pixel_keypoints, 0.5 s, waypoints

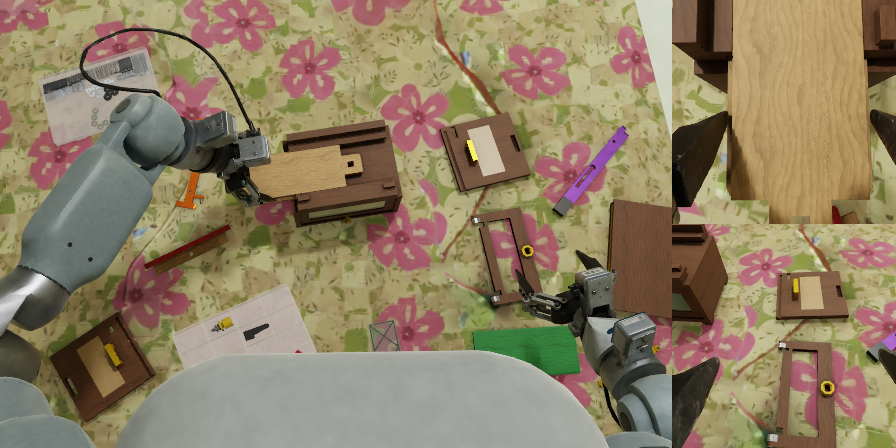R 331 57 995, -23 -59 77, 96 -28 7, 101. L -118 -84 1130, 48 15 86, 16 95 -26, 87. Camera 1200, 0 -26 -97

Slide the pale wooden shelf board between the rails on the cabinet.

L355414495404467500398407493
